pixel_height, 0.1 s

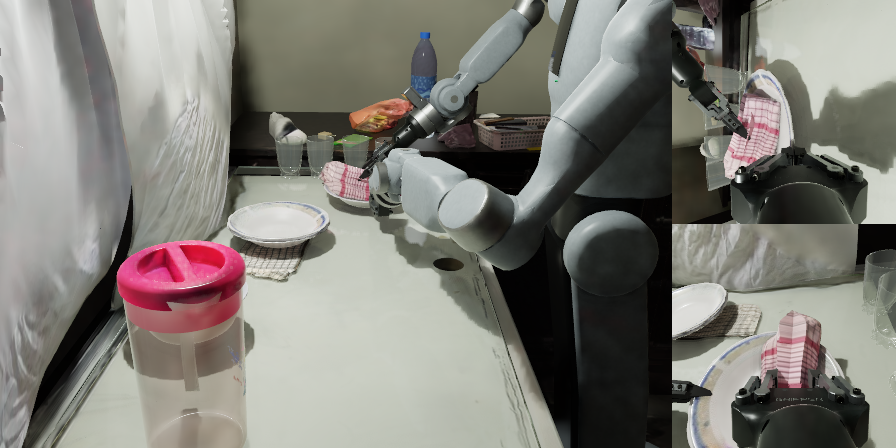R 59 500 1541, -76 63 -18, -10 15 98, 37. L 82 526 1412, -15 50 85, 8 87 -49, 3. Camera 553, 0 38 93, 100 0 0

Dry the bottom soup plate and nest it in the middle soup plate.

R357175056500500502495 L373203028500500500497
